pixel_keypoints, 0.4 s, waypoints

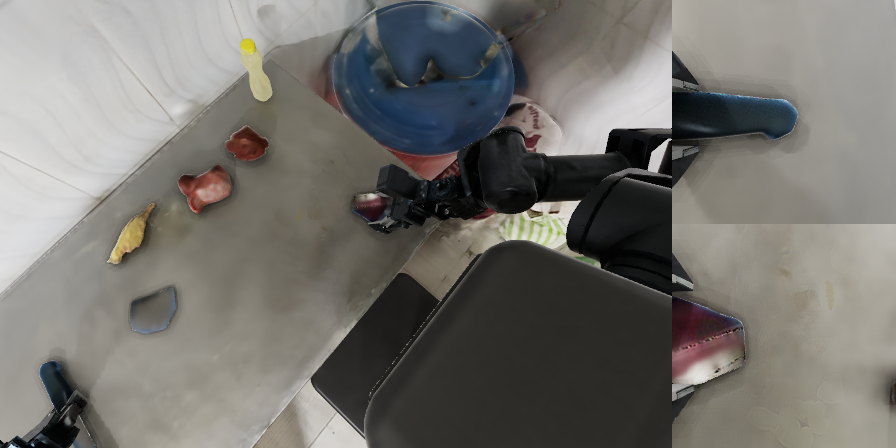R 94 -32 783, -59 6 81, 23 -94 24, 70. L -524 358 675, -31 -14 94, 76 -63 16, 41. Camera 763, 0 -25 -97

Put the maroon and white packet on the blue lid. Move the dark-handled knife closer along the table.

R595443431545476442555429440 L202831443247745450227765456
